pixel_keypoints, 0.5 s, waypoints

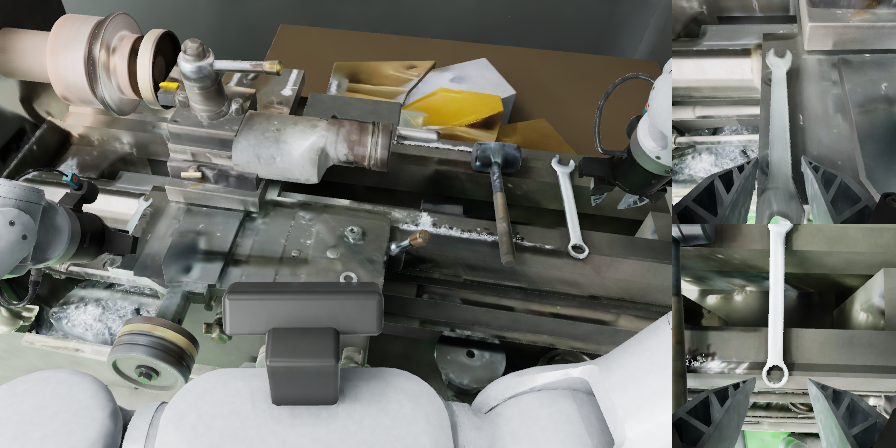R 401 -31 823, 4 41 91, 99 12 -10, 35. L -323 32 827, 11 10 99, 98 14 -12, 29. Camera 676, 2 -67 -74

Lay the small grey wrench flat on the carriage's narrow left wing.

R808406500751465500792471499 L259523536303534534291532529
